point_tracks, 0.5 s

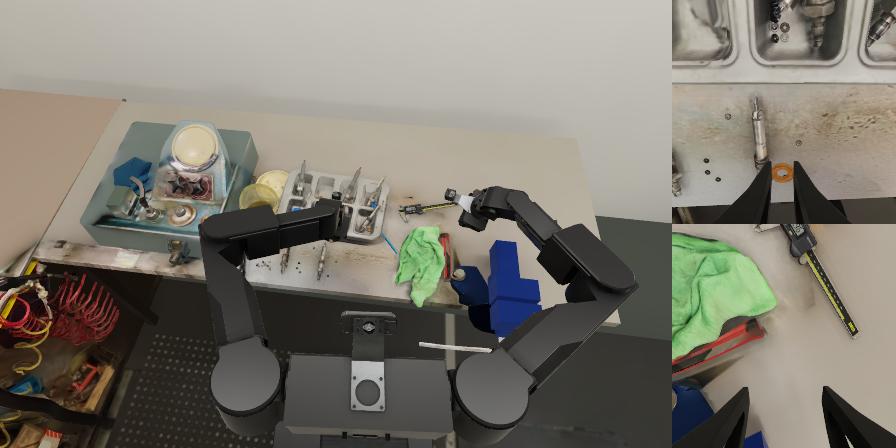R 380 -21 1215, -13 21 97, 42 -87 24, 49. L -13 43 1248, 2 47 88, 98 16 -11, 14. Camera 1175, -1 -52 -85
0: (485.3, 206.9, 1.098)
1: (461.6, 227.2, 1.206)
2: (469.7, 206.9, 1.223)
10: (330.3, 218.9, 1.142)
11: (337.3, 239.1, 1.246)
12: (326.1, 237.3, 1.249)

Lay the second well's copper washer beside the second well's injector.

0: (485.3, 206.9, 1.098)
1: (461.5, 227.4, 1.206)
2: (469.8, 206.7, 1.223)
10: (331.2, 231.5, 1.185)
11: (336.8, 250.7, 1.288)
12: (328.2, 249.3, 1.291)
